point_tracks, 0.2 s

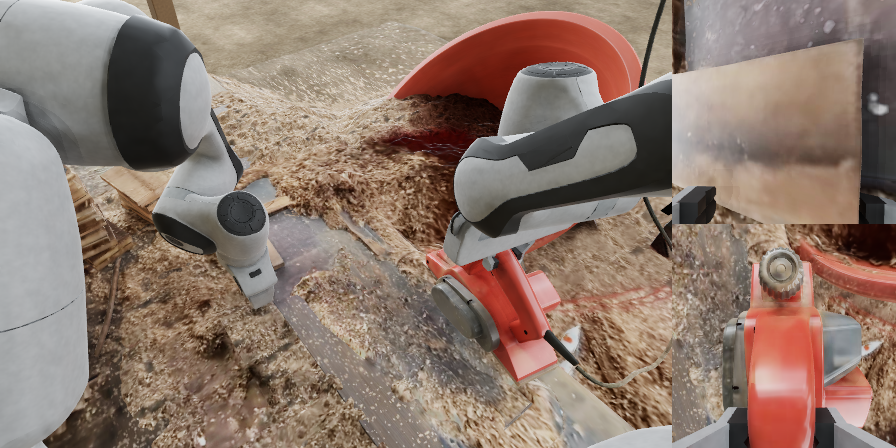R 250 50 637, 6 75 65, 93 -28 24, 31. L -196 87 879, -21 36 91, 48 85 -23, 77. Camera 725, -3 -69 -72
0: (521.5, 192.8, 0.559)
1: (489.0, 262.7, 0.631)
2: (517.9, 252.3, 0.644)
10: (240.9, 248.1, 0.770)
11: (250.9, 287.2, 0.868)
12: (230.7, 246.0, 0.890)

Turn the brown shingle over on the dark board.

0: (528.0, 174.1, 0.542)
1: (499.4, 240.9, 0.624)
2: (510.8, 236.9, 0.629)
10: (237.5, 238.2, 0.748)
11: (247.1, 276.2, 0.851)
12: (226.1, 233.3, 0.867)
